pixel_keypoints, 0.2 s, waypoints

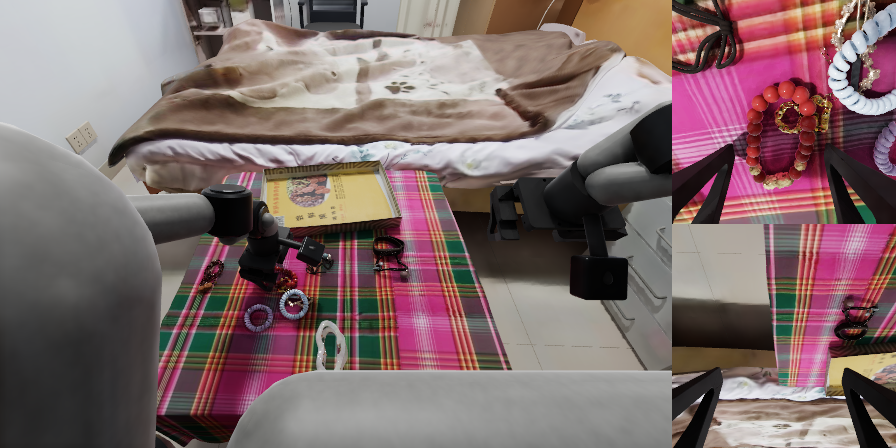R 265 14 420, 2 43 90, -100 0 2, 89. L -129 101 620, 1 70 71, -21 70 -68, 67. Base. Camera 528, -1 -70 -72

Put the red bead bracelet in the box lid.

L427515503429603498446548505 B500500500
